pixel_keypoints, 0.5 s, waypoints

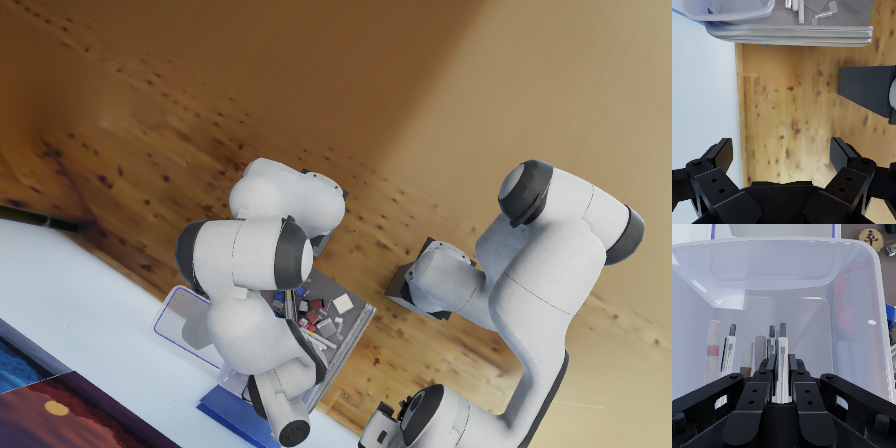R -197 411 1145, -34 -10 94, 49 -87 8, 9. L 128 445 882, -2 20 98, 52 -83 18, 85. Camera 1259, 0 -16 -99

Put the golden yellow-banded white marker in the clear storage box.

R441742511430723509437702510
